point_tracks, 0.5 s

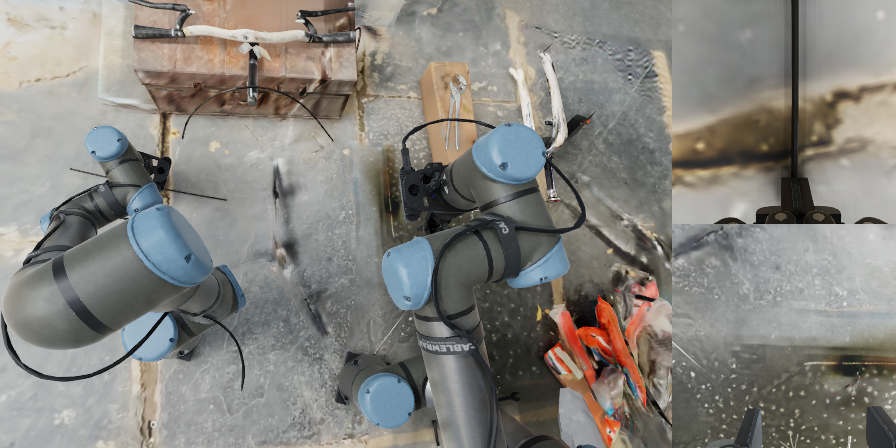R 166 -22 760, -16 20 97, -10 -98 18, 60. L -526 -109 1091, -16 20 97, -16 96 -22, 3. Camera 1131, 16 -20 -97
0: (447.7, 196.5, 0.644)
1: (423.5, 232.7, 0.752)
2: (417.9, 193.0, 0.767)
10: (134.6, 171.0, 0.975)
11: (148.0, 188.9, 1.088)
12: (150.1, 181.4, 1.093)

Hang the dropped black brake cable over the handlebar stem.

0: (447.6, 196.4, 0.643)
1: (423.4, 232.7, 0.752)
2: (417.8, 193.1, 0.767)
10: (131.3, 169.3, 0.951)
11: (145.5, 187.3, 1.065)
12: (147.5, 180.5, 1.070)
